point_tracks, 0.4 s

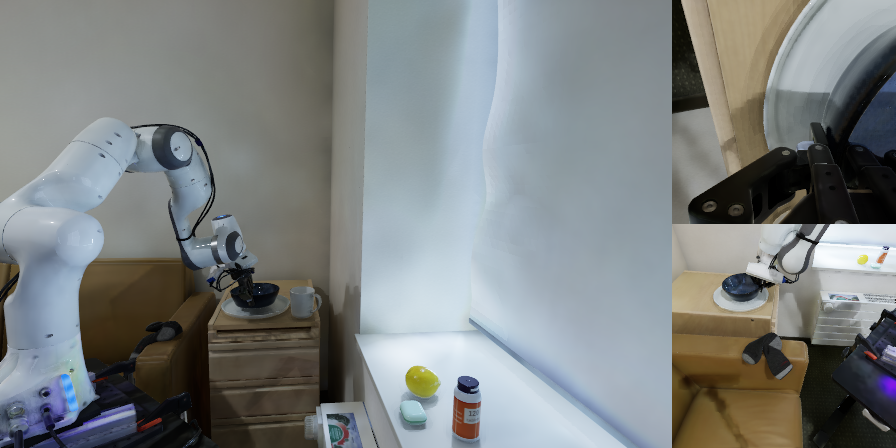R -310 285 1395, 20 90 40, -4 -40 92, 10. Camera 482, 1 -99 -13
0: (241.8, 274.1, 1.348)
1: (250.8, 304.2, 1.382)
2: (252.1, 299.4, 1.409)

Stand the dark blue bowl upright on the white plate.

0: (243.4, 276.1, 1.356)
1: (252.7, 305.1, 1.394)
2: (253.5, 301.9, 1.413)
